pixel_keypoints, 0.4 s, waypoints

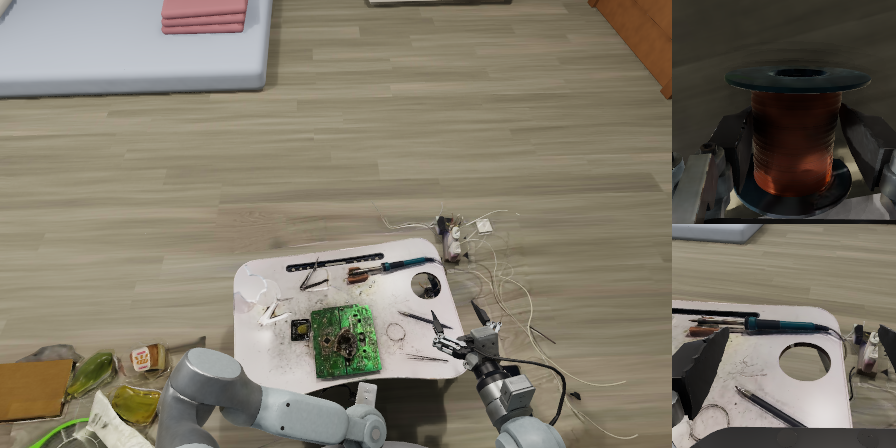R 261 186 835, -21 -64 73, 97 -20 11, 92. L 61 549 1037, 1 43 90, 98 19 -10, 51. Camera 1219, 0 -55 -84

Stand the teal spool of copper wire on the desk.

L527804443529796455518795449
